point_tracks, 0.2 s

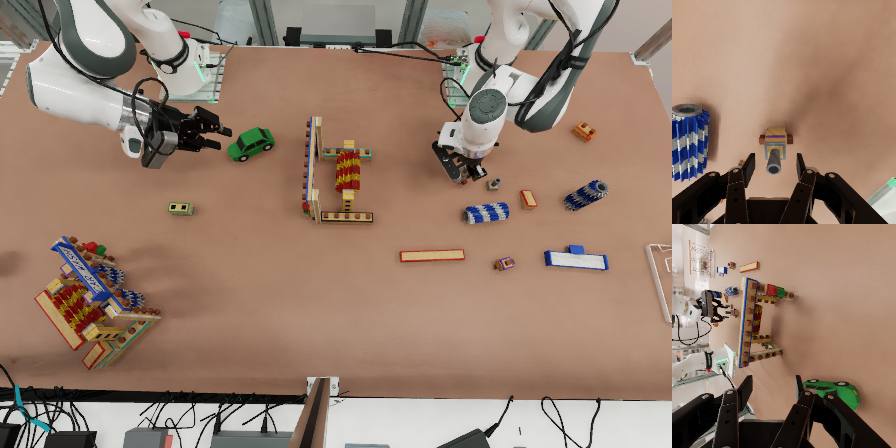R -286 -215 797, 69 8 72, -69 38 62, 57. L 398 -173 968, 25 19 95, -39 -88 28, 57. Camera 935, 0 -32 -95
0: (172.4, 124.5, 0.711)
1: (230.2, 130.5, 0.773)
2: (215.9, 147.2, 0.821)
10: (471.7, 151.6, 0.855)
11: (459.3, 157.4, 0.979)
12: (472.1, 178.1, 0.957)

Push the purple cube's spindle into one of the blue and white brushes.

0: (172.4, 124.5, 0.711)
1: (230.2, 130.4, 0.774)
2: (215.8, 147.2, 0.821)
10: (470.8, 154.7, 0.869)
11: (457.9, 160.7, 0.995)
12: (471.0, 180.9, 0.972)
